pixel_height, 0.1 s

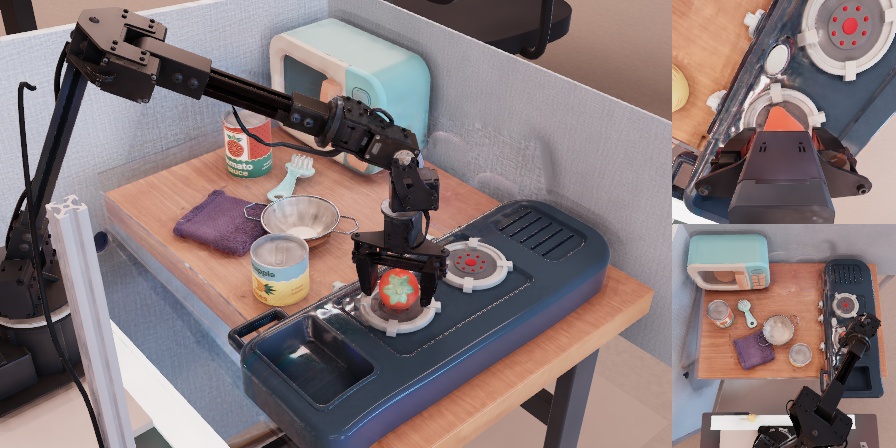R 63 576 703, 2 100 -1, 94 -2 -33, 51. Camera 648, 0 58 82, 100 0 0

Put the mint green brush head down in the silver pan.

R400283076500501499501
